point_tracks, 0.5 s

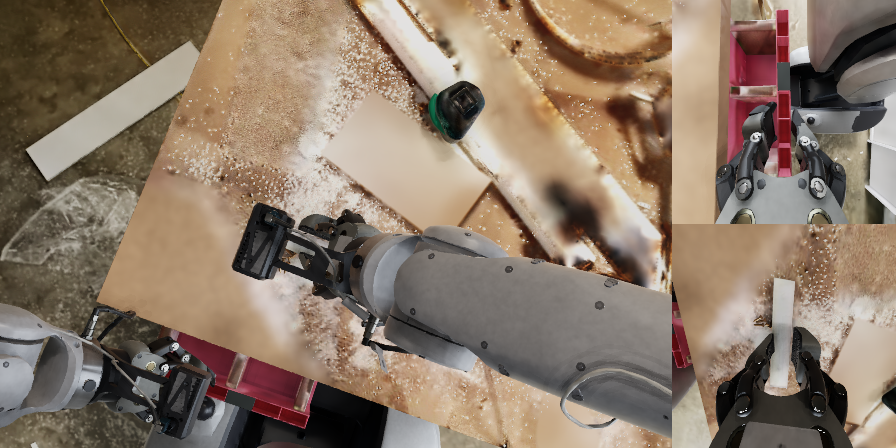R -28 24 690, -49 -14 86, 35 -94 5, 23. L -169 199 739, 65 27 71, -32 95 -6, 18. Camera 713, 3 -5 -100
0: (367.3, 265.4, 0.587)
1: (305.4, 262.6, 0.689)
2: (318.5, 227.4, 0.691)
10: (111.0, 376.3, 0.654)
11: (194.8, 399.4, 0.738)
12: (205.1, 369.6, 0.740)

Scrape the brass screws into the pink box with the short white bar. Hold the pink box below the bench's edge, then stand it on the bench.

0: (346.3, 314.0, 0.584)
1: (289.7, 306.7, 0.686)
2: (292.1, 289.4, 0.687)
10: (110.9, 376.6, 0.654)
11: (197.2, 392.3, 0.738)
12: (202.6, 376.8, 0.740)
